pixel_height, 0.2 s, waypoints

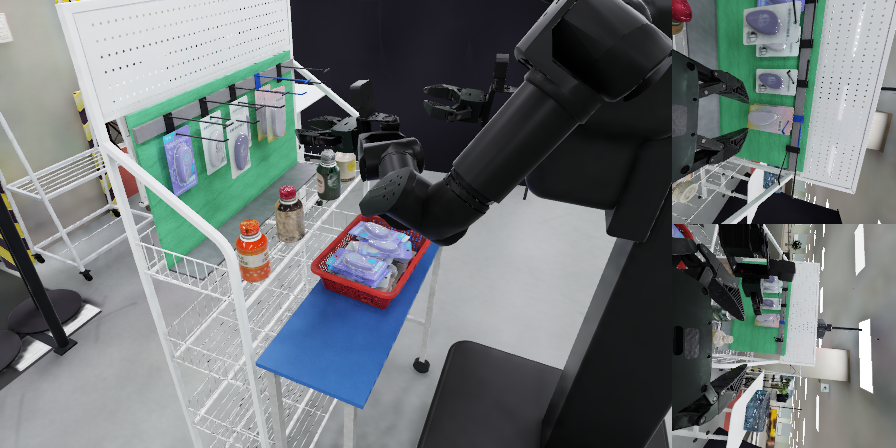R 205 340 1123, -96 -7 28, 29 -9 95, 89. L -83 401 1071, -82 9 57, 56 -11 82, 50. Camera 618, 0 54 84, 100 0 0

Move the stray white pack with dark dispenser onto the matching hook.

L305132218496498504501
